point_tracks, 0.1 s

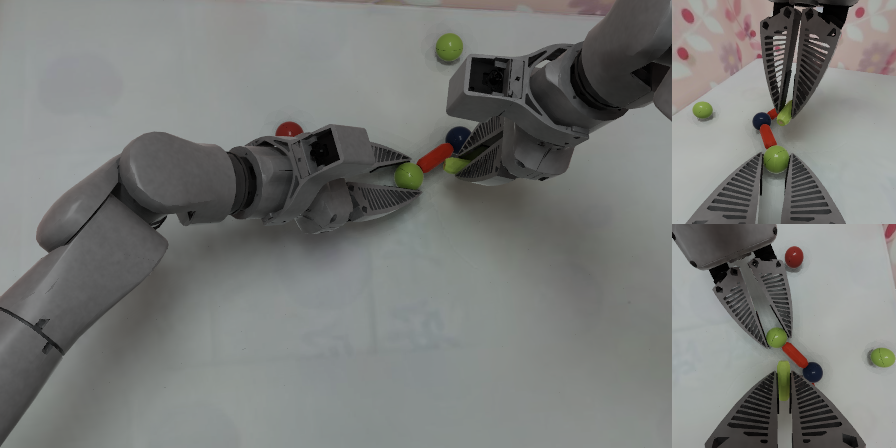R 150 -67 783, -25 20 95, 14 -96 24, 15. L 79 -53 820, 71 -6 70, 28 94 -20, 33. Camera 799, 9 -24 -97
0: (523.2, 128.5, 0.670)
1: (467.9, 179.0, 0.779)
2: (470.8, 149.5, 0.788)
10: (329.8, 180.4, 0.736)
11: (409.4, 199.7, 0.815)
12: (396.1, 158.0, 0.826)

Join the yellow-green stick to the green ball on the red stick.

0: (524.8, 143.5, 0.678)
1: (470.4, 185.0, 0.789)
2: (472.6, 168.5, 0.794)
10: (332.5, 184.4, 0.741)
11: (407.6, 188.4, 0.823)
12: (402.2, 172.8, 0.827)
